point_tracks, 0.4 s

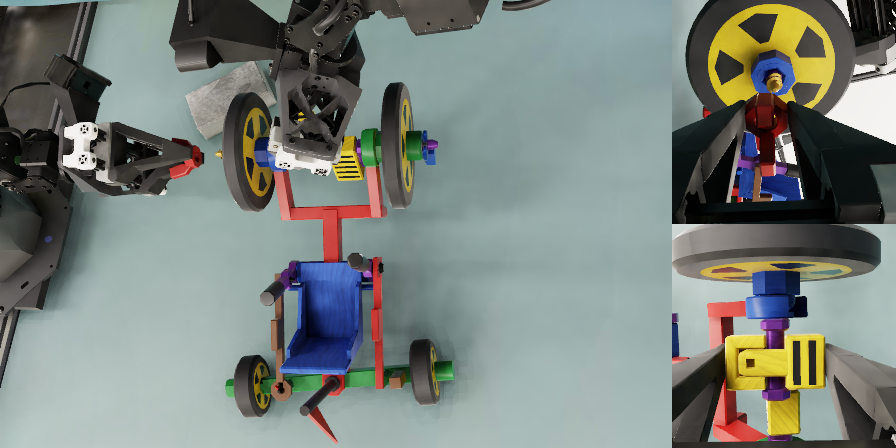R -35 -86 641, -24 38 89, 9 -91 41, 50. L -159 -67 708, 97 -3 -25, -25 -14 -96, 21. Camera 707, -27 -36 -89
0: (328.0, 57.3, 0.534)
1: (294.5, 165.7, 0.627)
2: (303.1, 102.3, 0.656)
10: (83.2, 165.1, 0.738)
11: (174.3, 154.8, 0.688)
12: (192.7, 163.9, 0.728)

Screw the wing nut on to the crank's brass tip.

0: (328.0, 57.0, 0.534)
1: (295.4, 160.0, 0.629)
2: (302.4, 107.1, 0.653)
10: (82.4, 164.4, 0.738)
11: (179.2, 145.2, 0.701)
12: (186.9, 170.3, 0.716)
